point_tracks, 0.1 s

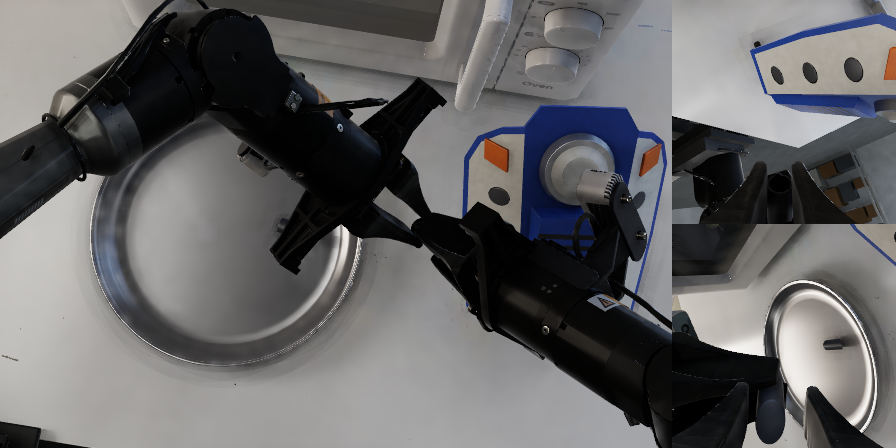R 82 15 720, -61 -41 68, 40 59 71, 29. L 58 -3 732, 63 46 63, 65 -75 -11, 12. Camera 893, 0 -22 -98
0: (570.2, 320.8, 0.639)
1: (435.2, 224.6, 0.703)
2: (456.0, 262.3, 0.737)
10: (309.8, 139.6, 0.656)
11: (426.1, 204.5, 0.730)
12: (397.9, 236.3, 0.734)

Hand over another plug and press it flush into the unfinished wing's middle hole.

0: (569.7, 319.4, 0.637)
1: (433.9, 222.7, 0.701)
2: (455.2, 260.8, 0.736)
10: (309.7, 139.7, 0.656)
11: (423.9, 207.1, 0.730)
12: (400.1, 234.0, 0.734)
